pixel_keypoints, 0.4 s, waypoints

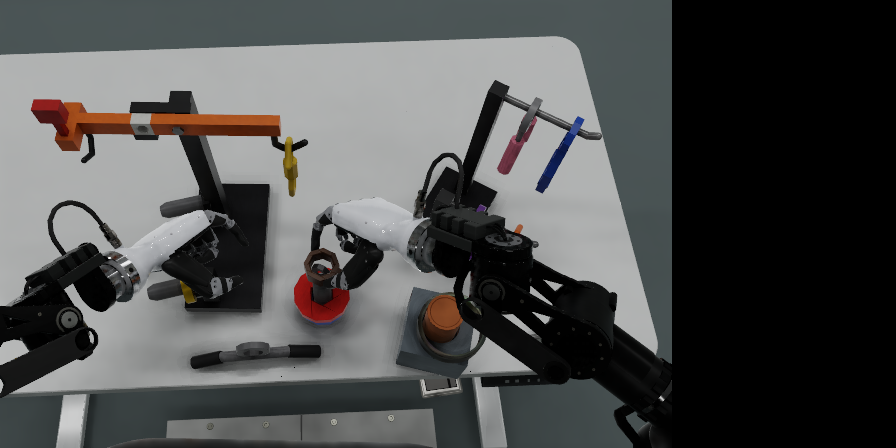R -18 52 799, -82 49 31, -34 -84 43, 41, tips -68 109 188, -75 172 204, -73 119 151, -92 124 140, -112 128 130. L -123 49 813, 91 26 33, 4 -84 54, 46, tips 49 108 185, 51 188 195, 53 127 144, 74 131 135, 95 135 126. Camera 894, 0 -44 -90

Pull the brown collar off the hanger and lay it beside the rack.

R569478473489560486483538464t500500500 L311521500409521502401595498t500500500i500499500r500500500
